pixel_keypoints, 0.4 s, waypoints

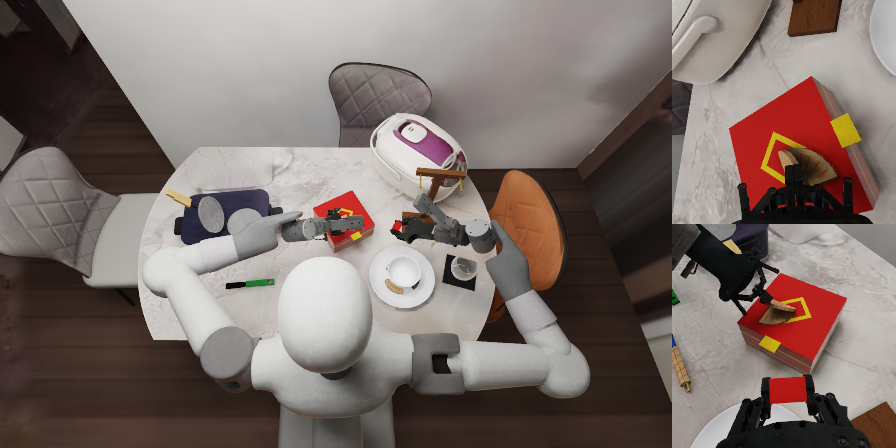R 194 12 1109, -74 -9 67, 47 -78 41, 30. L 21 -11 1199, 51 -12 85, 15 99 5, 0. Camera 1202, -1 -47 -88

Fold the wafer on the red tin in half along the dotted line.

R596511500559513502563498498 L488502525506501523506492523
